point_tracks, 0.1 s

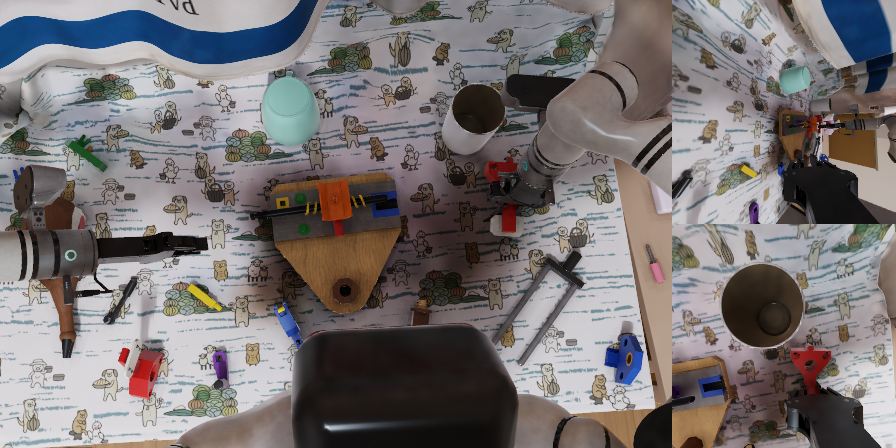R 268 -29 944, -1 32 95, 100 6 -1, 20. L -193 30 827, 78 -3 62, 60 -24 -76, 20. Camera 964, 0 -20 -98
0: (534.7, 174.6, 0.830)
1: (496.9, 204.3, 0.944)
2: (522.7, 205.8, 0.944)
10: (103.0, 251.4, 0.752)
11: (199.8, 243.3, 0.812)
12: (187.3, 249.7, 0.842)

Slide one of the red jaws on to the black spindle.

0: (535.3, 164.6, 0.833)
1: (505.5, 197.2, 0.946)
2: (518.4, 196.3, 0.947)
10: (103.0, 251.4, 0.752)
11: (199.8, 243.4, 0.812)
12: (187.4, 249.7, 0.842)
